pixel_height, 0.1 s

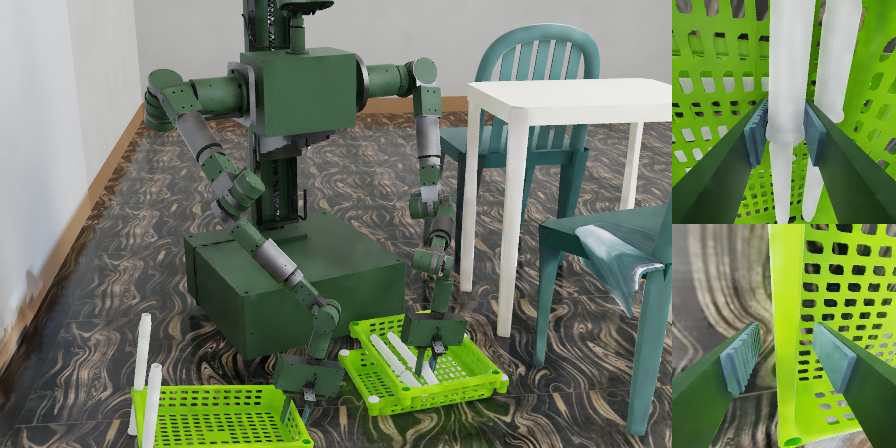R -99 1068 1578, -30 95 -11, -90 -32 -29, 47. L 224 1020 1715, -17 98 -6, -93 -18 -32, 28. Camera 1111, 0 34 94, 100 0 0

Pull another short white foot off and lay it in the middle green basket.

R294418043500500500501 L425371089500500500472
